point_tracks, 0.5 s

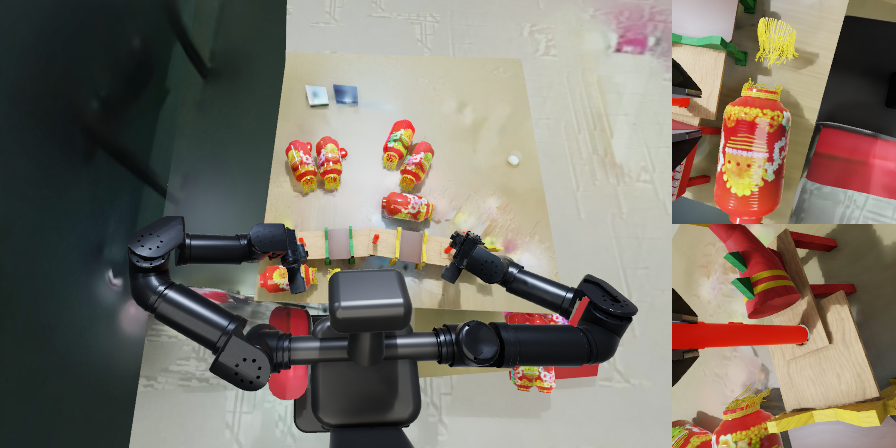R 452 47 1158, 26 -19 95, -88 -45 15, 19. L -133 130 1104, 1 32 95, -98 21 -6, 25. Camera 1326, -1 -32 -95
0: (465.3, 245.3, 1.044)
1: (466.2, 239.4, 1.155)
2: (456.0, 234.5, 1.161)
10: (292.5, 253.5, 0.990)
11: (291.0, 263.0, 1.103)
12: (303.7, 260.2, 1.105)

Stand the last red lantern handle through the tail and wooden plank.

0: (465.3, 246.9, 1.049)
1: (464.0, 239.5, 1.161)
2: (458.9, 237.0, 1.164)
10: (292.6, 253.4, 0.990)
11: (290.9, 263.0, 1.103)
12: (303.9, 260.1, 1.106)
